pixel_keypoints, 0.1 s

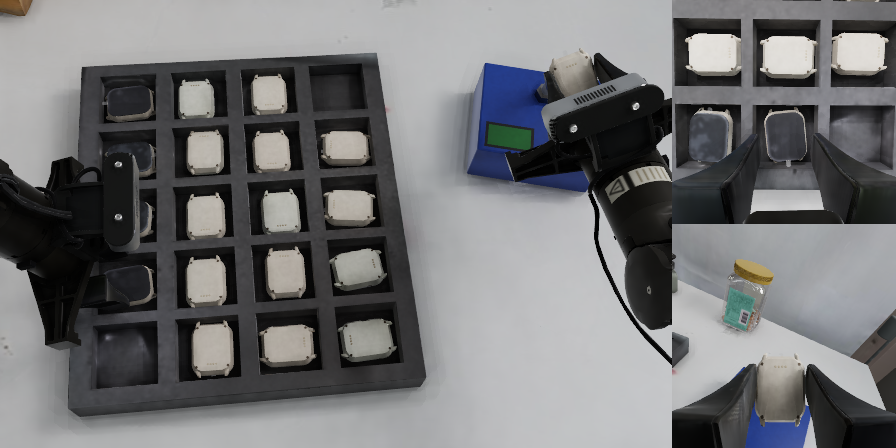R 212 -129 680, -15 -77 62, 93 -33 -18, 37. L -203 47 697, 28 37 89, 12 90 -41, 42. Camera 724, 5 -41 -91

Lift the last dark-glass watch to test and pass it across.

R790430500713297499764268502 L196510505278625506278537503
